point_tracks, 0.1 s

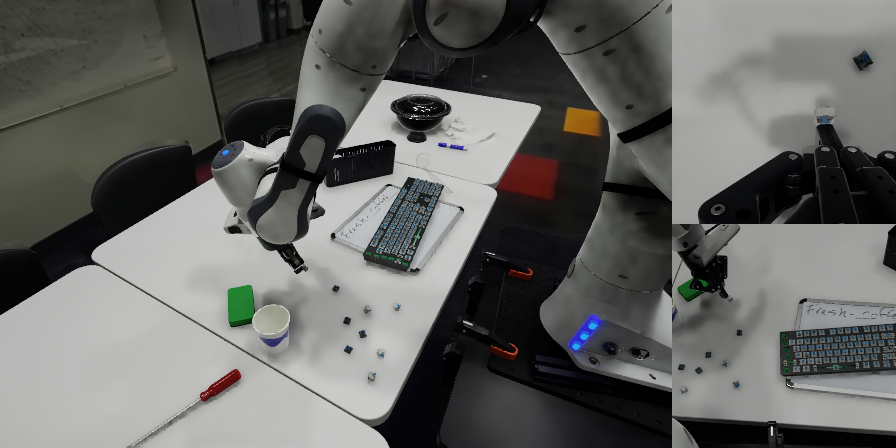R -90 102 885, 29 64 71, 54 50 -68, 2. Camera 689, -2 -80 -60
0: (277.1, 235.9, 0.801)
1: (295.5, 265.1, 0.893)
2: (300.0, 270.6, 0.878)

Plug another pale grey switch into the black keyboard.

0: (306.2, 217.2, 0.809)
1: (315.9, 256.8, 0.885)
2: (320.9, 260.5, 0.871)
